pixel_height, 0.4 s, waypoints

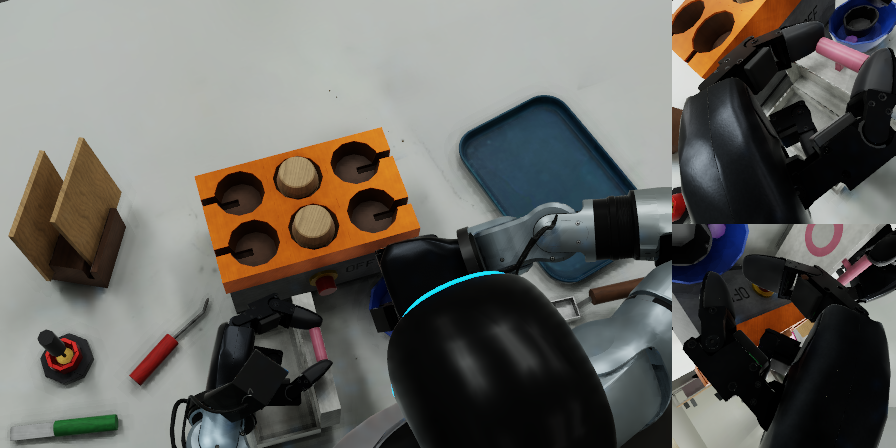R 82 875 323, -15 92 36, -84 7 -54, 18, tips 13 74 130, 13 95 130, -36 41 63. L -20 836 259, 94 26 24, 25 1 -97, 35, tips 3 -66 131, 3 -106 131, -41 -45 60. Camera 950, 0 90 43, 100 0 0

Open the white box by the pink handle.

R410299075500500500506t500500500i500500500 L325342110500500500486i500500500
